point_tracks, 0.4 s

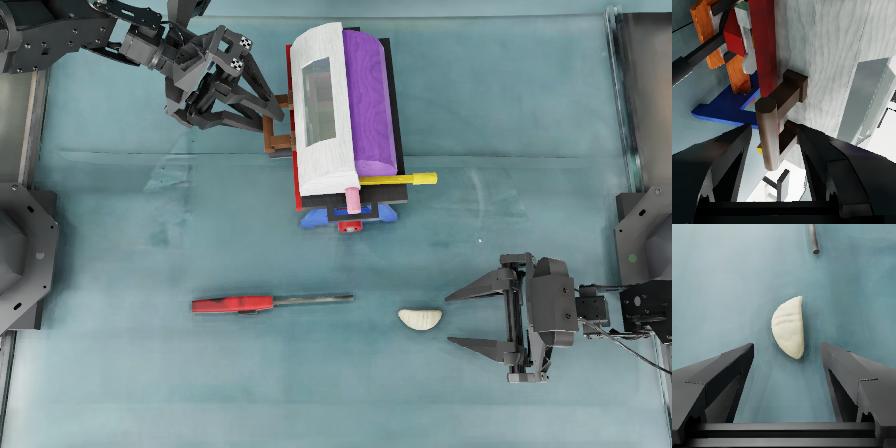R 155 119 741, -88 12 46, 1 -96 27, 44. L -83 -129 696, 82 40 41, 53 -26 -81, 31. Camera 783, 0 -26 -97
0: (558.8, 314.1, 0.686)
1: (459.7, 344.5, 0.732)
2: (457.4, 293.4, 0.750)
10: (170.9, 63.7, 0.647)
11: (275.2, 106.2, 0.675)
12: (256.7, 123.8, 0.716)

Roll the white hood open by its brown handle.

0: (558.8, 314.1, 0.686)
1: (459.7, 344.9, 0.732)
2: (457.4, 293.1, 0.750)
10: (173.1, 44.4, 0.608)
11: (276.1, 98.8, 0.655)
12: (259.0, 111.5, 0.681)
